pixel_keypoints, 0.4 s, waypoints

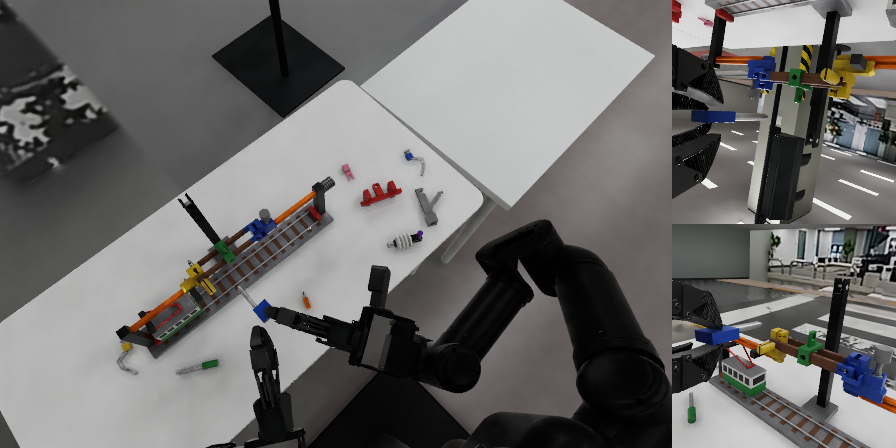R -122 172 797, -90 -17 41, 33 37 87, 12. L -145 207 788, -23 -91 34, -10 -33 -94, 25. Camera 1053, 0 -39 -92

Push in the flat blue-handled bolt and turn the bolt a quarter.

R492658500435631507440634494 L436734515422635514429640519
